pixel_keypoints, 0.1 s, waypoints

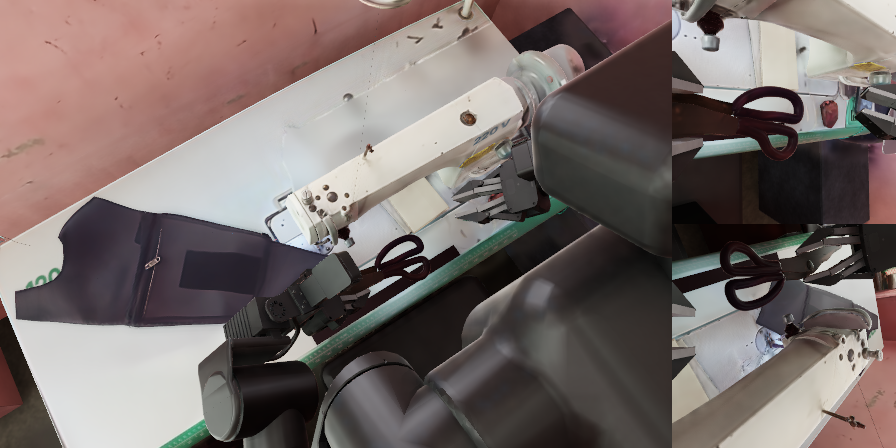R 209 -29 791, -74 26 62, -10 -96 28, 24. L 28 98 788, 61 -16 78, 52 82 -24, 34. Camera 939, 0 -29 -96

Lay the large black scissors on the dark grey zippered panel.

R654483660593474656596461647 L356724486416675500408660489
